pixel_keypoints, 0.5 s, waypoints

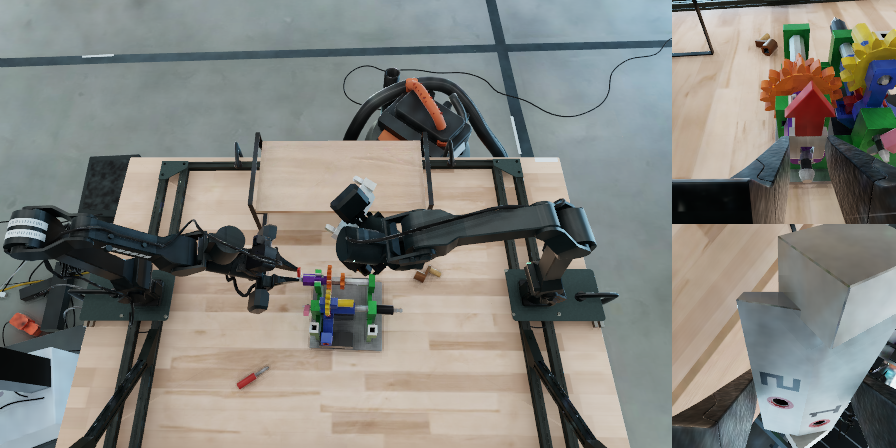R 43 -24 880, -36 -40 85, -59 -61 -53, 48. L -93 112 961, 88 24 41, -5 91 -42, 19. Camera 1042, -2 -43 -90

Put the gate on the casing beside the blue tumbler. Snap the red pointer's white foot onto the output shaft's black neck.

R546534496529504492510485500 L406562501457586503459568498
